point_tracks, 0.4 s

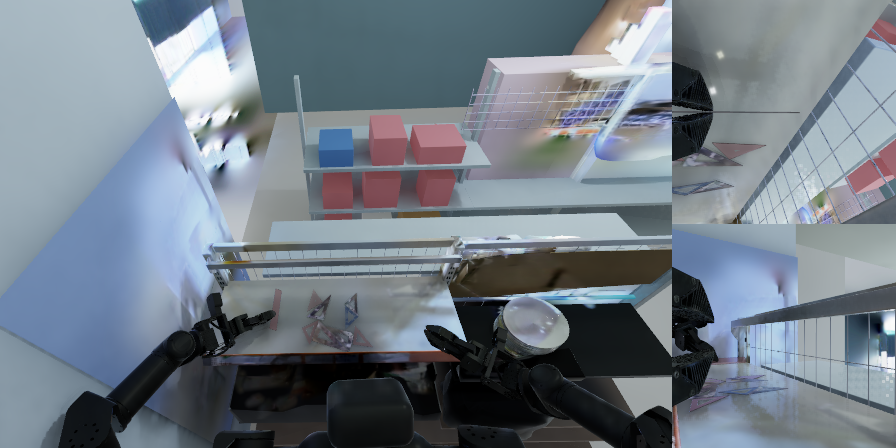R 283 331 937, -82 -39 42, 3 70 71, 26. L -225 326 1082, 63 -5 78, 64 -54 -55, 2. Camera 1037, -3 -70 -72
0: (466.0, 352.7, 0.887)
1: (428.6, 327.4, 0.921)
2: (425.9, 334.1, 0.954)
10: (244.2, 325.3, 0.989)
11: (274.9, 313.8, 1.076)
12: (271.6, 316.1, 1.088)

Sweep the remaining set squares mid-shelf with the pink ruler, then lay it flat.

0: (465.9, 352.7, 0.887)
1: (428.6, 327.4, 0.921)
2: (425.9, 334.1, 0.954)
10: (245.4, 327.3, 1.000)
11: (275.5, 315.9, 1.087)
12: (272.6, 317.9, 1.098)
